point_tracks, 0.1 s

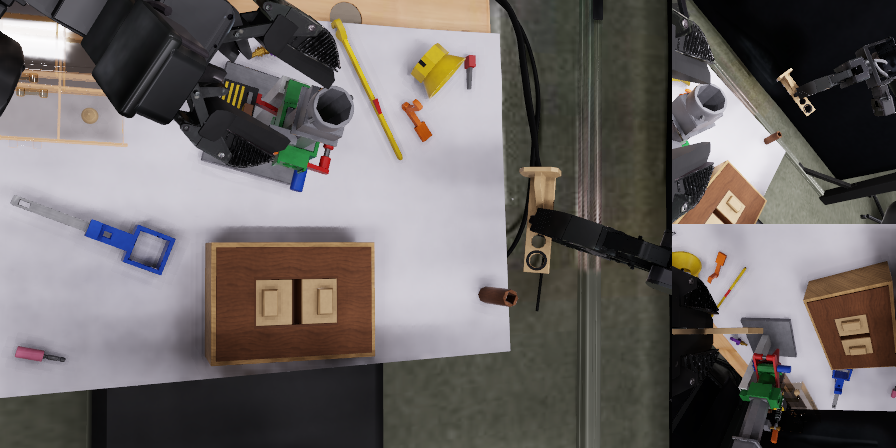R 225 1 673, -80 -30 51, -49 -16 -86, 5. L -28 -94 519, 64 27 72, -60 76 24, 53. Camera 876, 30 -4 -95
0: (664.8, 261.5, 0.611)
1: (547.5, 226.3, 0.684)
2: (542.8, 222.6, 0.662)
10: (185.2, 40.7, 0.432)
11: (277.0, 146.1, 0.527)
12: (329.0, 74.6, 0.510)

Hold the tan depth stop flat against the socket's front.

0: (664.7, 261.5, 0.612)
1: (547.0, 226.0, 0.682)
2: (543.3, 223.0, 0.665)
10: (243.9, 67.4, 0.428)
11: (312.6, 160.5, 0.533)
12: (373.4, 97.5, 0.511)
